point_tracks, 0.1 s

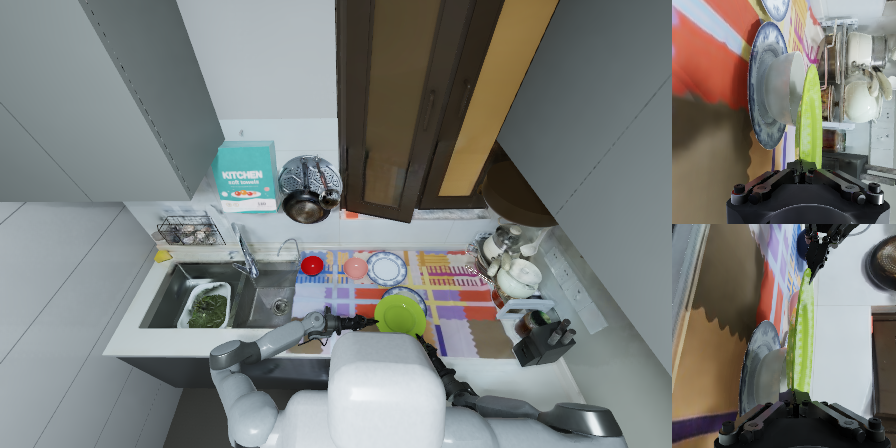R 344 474 1149, -32 -49 81, -13 -82 -55, 2. L 183 431 1192, 96 4 27, 21 -72 -66, 2. Camera 1272, -2 -68 -74
0: (434.2, 360.7, 1.052)
1: (416.8, 336.8, 1.155)
2: (417.0, 333.7, 1.143)
10: (351.6, 323.3, 1.160)
11: (378.2, 320.5, 1.184)
12: (376.6, 322.9, 1.199)

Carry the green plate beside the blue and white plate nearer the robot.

0: (418.5, 353.9, 1.068)
1: (401.4, 331.5, 1.170)
2: (401.4, 328.6, 1.159)
10: (337.1, 321.3, 1.164)
11: (363.4, 317.6, 1.194)
12: (362.1, 319.9, 1.207)
